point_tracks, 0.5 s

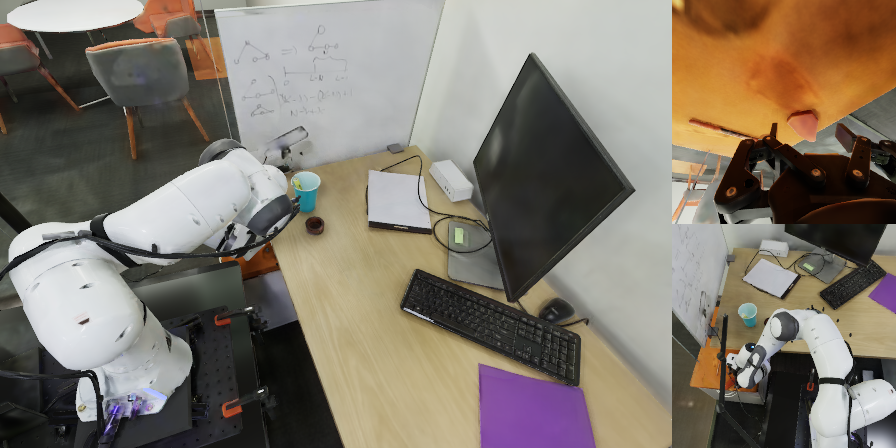R -413 77 1281, -44 36 83, -56 61 -56, 85. Camera 821, 4 -67 -74
0: (236.8, 233.5, 1.182)
1: (240.9, 235.2, 1.310)
2: (221.1, 252.4, 1.251)

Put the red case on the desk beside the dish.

0: (238.1, 234.7, 1.192)
1: (238.2, 239.1, 1.309)
2: (226.0, 249.8, 1.272)
